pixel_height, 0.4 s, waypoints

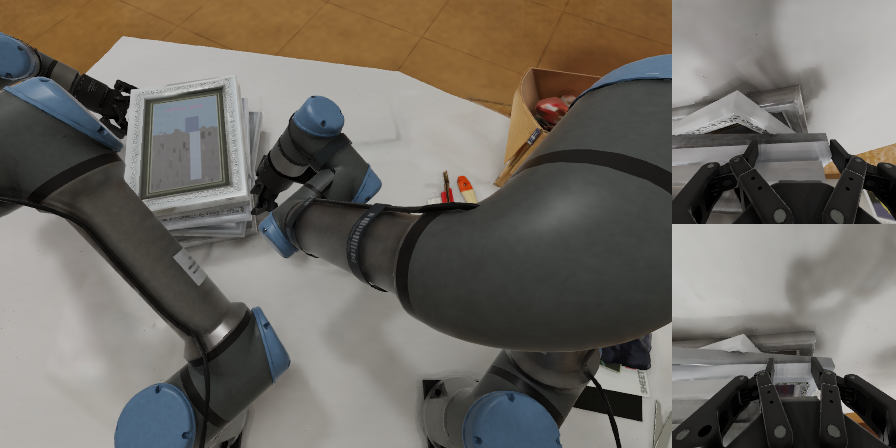R -190 670 364, -54 84 -7, 12 0 -99, 50. L -497 680 609, 71 71 -3, 4 0 100, 88. Camera 754, 0 91 42, 100 0 0

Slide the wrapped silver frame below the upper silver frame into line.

R254206084500505500500 L156123074500505500499
